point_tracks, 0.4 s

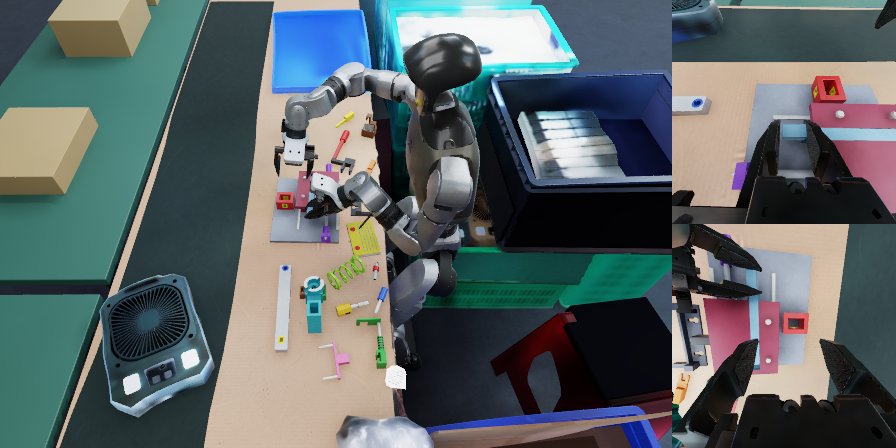R -110 -130 1156, -13 81 57, -99 -8 -10, 67. L -73 -35 1154, -80 34 49, 3 -80 60, 25. Camera 948, 0 -61 -79
0: (297.1, 130.5, 1.088)
1: (310.4, 175.2, 1.161)
2: (276.7, 172.1, 1.152)
10: (345.4, 193.1, 1.095)
11: (308.2, 203.5, 1.167)
12: (307.0, 217.2, 1.140)

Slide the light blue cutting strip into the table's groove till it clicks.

0: (297.2, 130.5, 1.088)
1: (310.7, 175.2, 1.161)
2: (276.4, 172.1, 1.152)
10: (345.3, 191.8, 1.096)
11: (307.9, 206.0, 1.161)
12: (307.4, 212.0, 1.149)
